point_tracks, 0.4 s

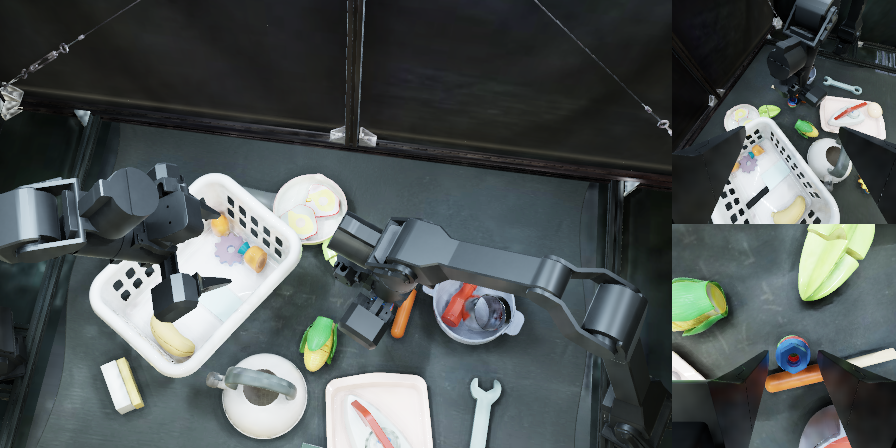R 69 110 1374, -13 31 94, 55 -77 33, 44. L -149 30 1141, 74 13 67, 20 90 -39, 86. Camera 1360, 0 -38 -92
0: (397.3, 276.6, 1.262)
1: (370.6, 314.6, 1.364)
2: (393.2, 280.6, 1.385)
10: (130.6, 236.9, 1.062)
11: (222.5, 287.7, 1.121)
12: (209.9, 210.1, 1.162)

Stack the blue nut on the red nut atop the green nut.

0: (402.5, 273.7, 1.240)
1: (372.6, 310.7, 1.343)
2: (395.3, 276.4, 1.364)
10: (130.6, 236.7, 1.062)
11: (222.5, 287.5, 1.121)
12: (209.8, 209.9, 1.162)
